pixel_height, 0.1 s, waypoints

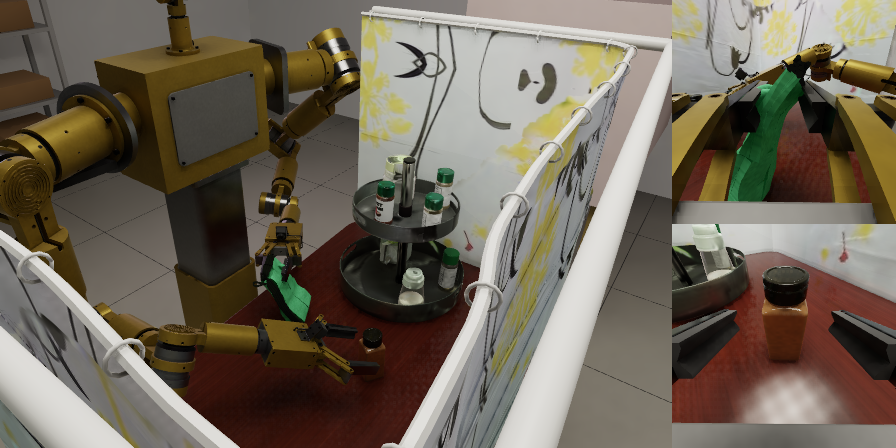R 62 738 742, 84 42 33, 36 0 -93, 90. L -133 668 899, -3 -11 -99, -100 0 3, 32. Camera 803, 0 52 86, 100 0 0

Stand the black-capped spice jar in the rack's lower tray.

R367351065500500500459 L274274135501500501468
